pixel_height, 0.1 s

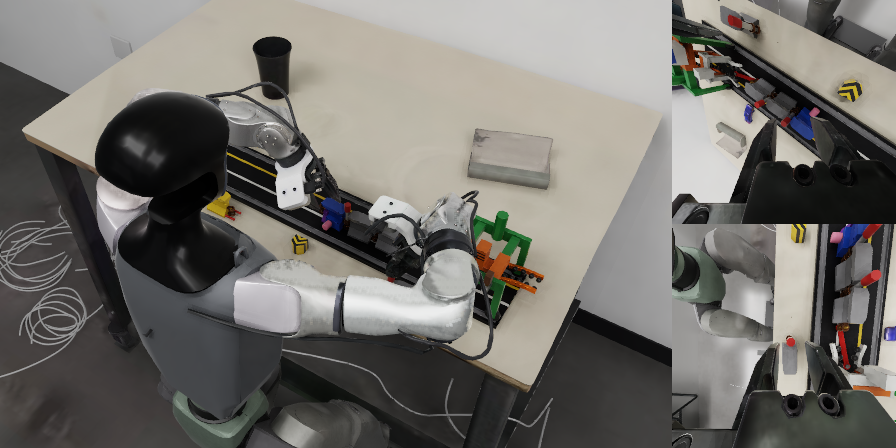R 94 836 682, -39 90 22, 50 0 87, 27. L -18 815 807, 47 88 -4, -87 48 10, 37. Camera 923, 0 73 68, 100 0 0

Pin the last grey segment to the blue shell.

R396267087500500500499 L326202116479485500501
